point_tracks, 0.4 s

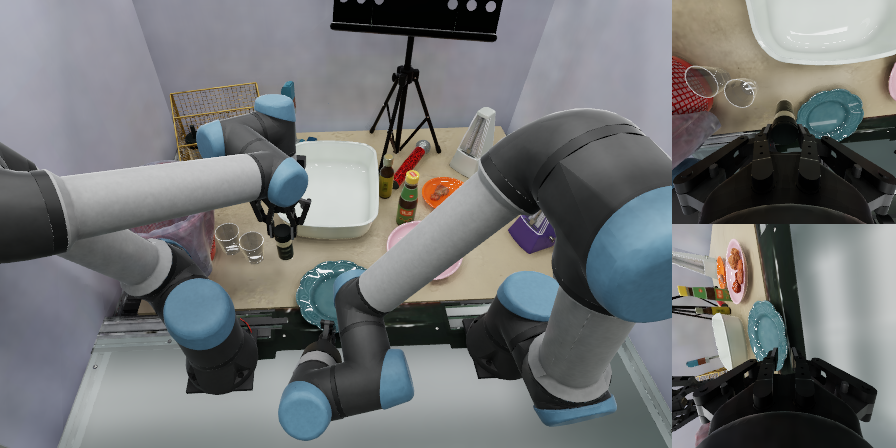R -14 242 861, 11 -8 99, -9 99 9, 22. L -123 16 939, -2 84 55, 99 8 -7, 38. Camera 867, -1 -67 -75
0: (320.9, 362.9, 0.742)
1: (330.2, 329.3, 0.859)
2: (328.4, 348.6, 0.863)
10: (279.7, 184.3, 0.873)
11: (294.9, 231.8, 0.937)
12: (270.0, 229.8, 0.941)

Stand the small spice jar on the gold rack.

0: (320.9, 362.9, 0.742)
1: (330.3, 329.3, 0.859)
2: (328.4, 348.6, 0.863)
10: (273.7, 137.2, 0.911)
11: (282.3, 185.1, 0.977)
12: (274.0, 185.2, 0.977)
